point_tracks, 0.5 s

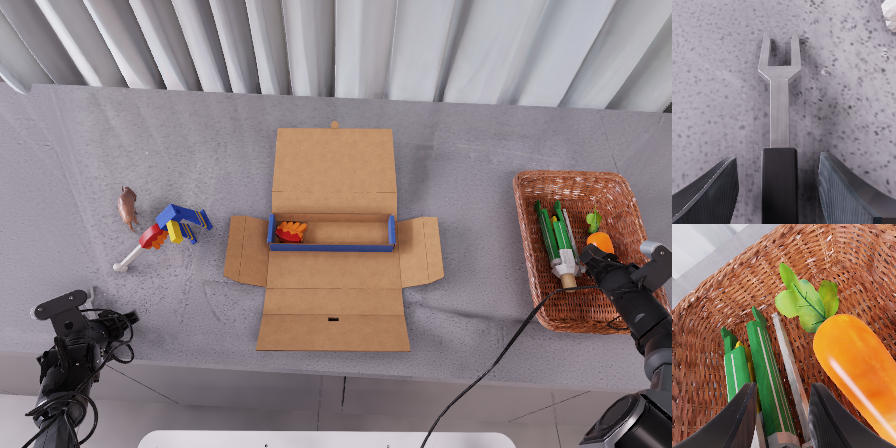R 477 54 859, -2 -54 84, 80 49 33, 27. L -436 187 851, -33 -3 94, 86 -42 29, 42. Camera 854, 0 -49 -87
0: (632.1, 297.5, 0.758)
1: (587.9, 247.6, 0.851)
2: (603.7, 259.6, 0.867)
10: (84.6, 345.2, 0.738)
11: (113.1, 319.0, 0.860)
12: (78.7, 335.3, 0.842)

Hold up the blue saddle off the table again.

0: (634.1, 296.7, 0.753)
1: (589.9, 246.0, 0.846)
2: (606.2, 258.3, 0.862)
10: (75.5, 332.4, 0.709)
11: (108.2, 303.2, 0.830)
12: (72.9, 320.0, 0.815)
